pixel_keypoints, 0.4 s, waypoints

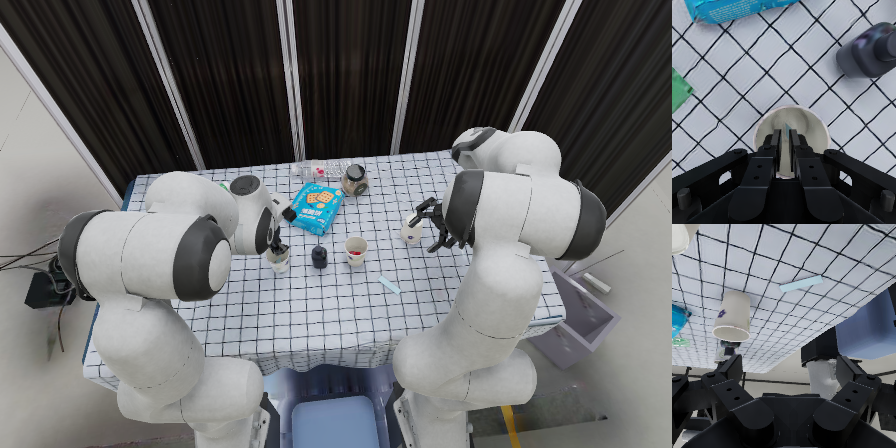R 234 38 1114, -70 64 31, 45 73 -51, 85. L -178 75 1187, 8 50 86, 76 53 -38, 9. Camera 1114, -1 -57 -82

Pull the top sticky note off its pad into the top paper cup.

R618478500573498502595544498 L427484440446529438428508453
